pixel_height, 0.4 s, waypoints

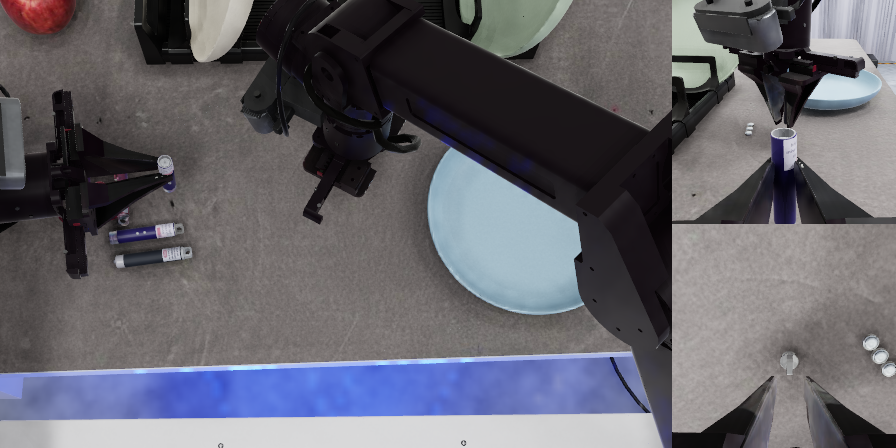R 34 810 312, 1 100 1, 48 -1 88, 17. L -141 755 283, 98 9 17, 17 0 -99, 12. Camera 845, 2 95 30, 100 -2 0

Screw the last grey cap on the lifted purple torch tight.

R349169020500497501501 L159173090500500500488
